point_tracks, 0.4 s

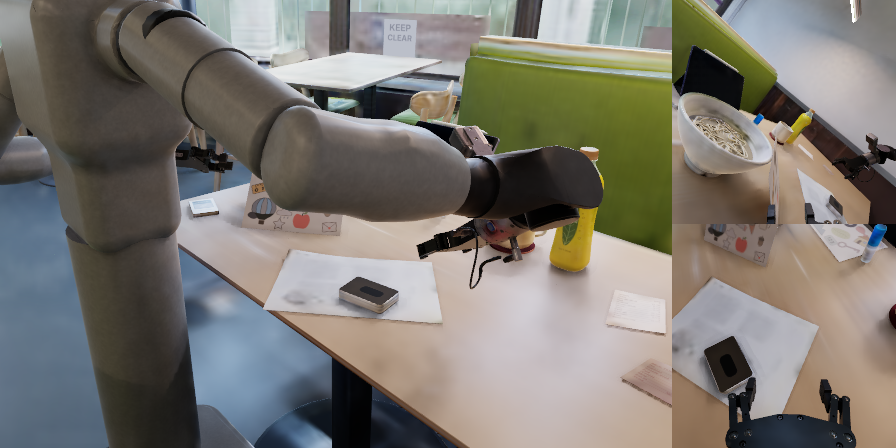R 174 39 909, -29 29 91, 94 -11 33, 71. L -251 -138 1279, 98 10 -16, -12 -31 -94, 32. Camera 511, 0 -92 -40
0: (485.9, 227.1, 0.799)
1: (420.6, 252.0, 0.894)
2: (470.8, 245.0, 0.924)
10: (172.8, 157.7, 1.298)
11: (219.5, 157.0, 1.254)
12: (226.8, 166.6, 1.304)

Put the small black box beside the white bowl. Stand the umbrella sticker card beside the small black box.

0: (484.7, 220.0, 0.834)
1: (417.5, 262.2, 0.900)
2: (453.8, 244.6, 0.954)
10: (171.4, 160.8, 1.295)
11: (217.9, 159.7, 1.250)
12: (225.2, 169.3, 1.297)
